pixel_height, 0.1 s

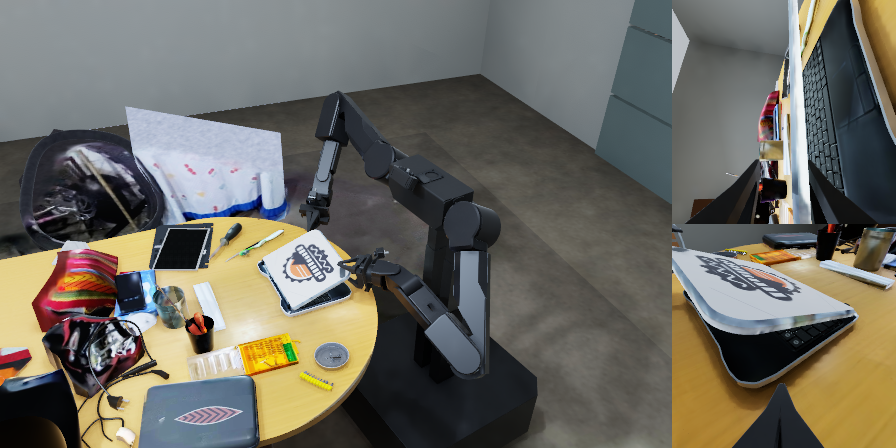R -93 1220 1735, -24 34 -91, -97 -3 25, 0. L 20 1173 1478, -90 13 42, 18 98 8, 35. Base. Camera 1272, 0 56 83, 100 0 0

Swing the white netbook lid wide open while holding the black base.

R310232051499500499500 L342268100500500500501 B500500500
